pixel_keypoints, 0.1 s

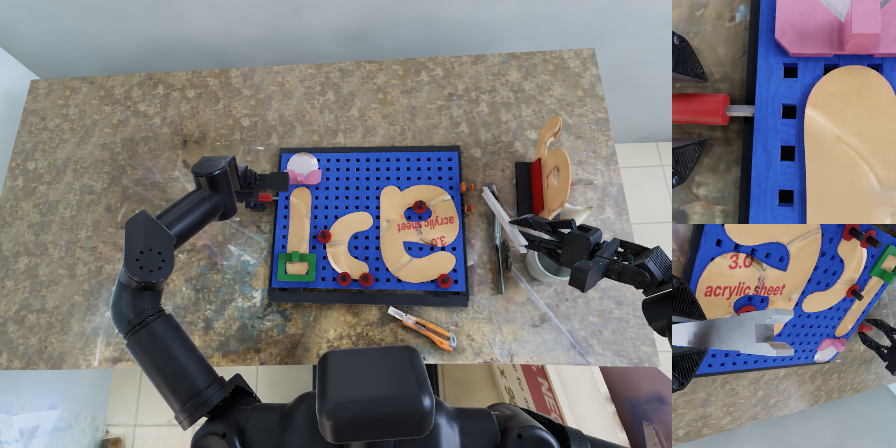R 405 7 902, -63 -30 71, -3 -91 -42, 20. L -225 -77 1207, 10 15 98, -1 99 -15, 43. Camera 1127, -9 -28 -95

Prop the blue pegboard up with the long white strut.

R735532500679511495679499505 L414448502426466504426457499
